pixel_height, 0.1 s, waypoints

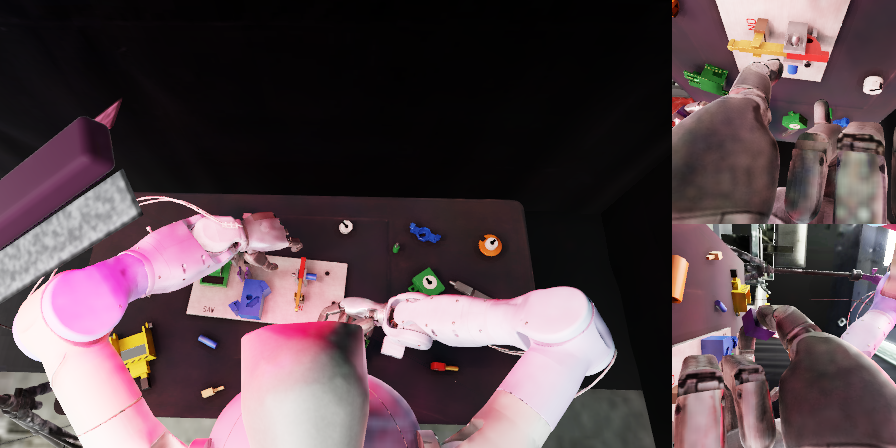R -37 1061 199, -81 17 -56, 31 -69 -66, 12, tips -47 -79 196, -44 -97 195, -28 -74 101, -8 -76 93, 11 -84 84. L -131 1052 384, 15 99 -1, 71 -10 69, 48, tips -52 67 197, -51 125 197, -28 79 96, -7 80 91, 12 87 82. Camera 1201, 0 91 41, 100 0 0

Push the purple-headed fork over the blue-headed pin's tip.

R308321160460526516488 L278255151485486493506t499499500i499502500
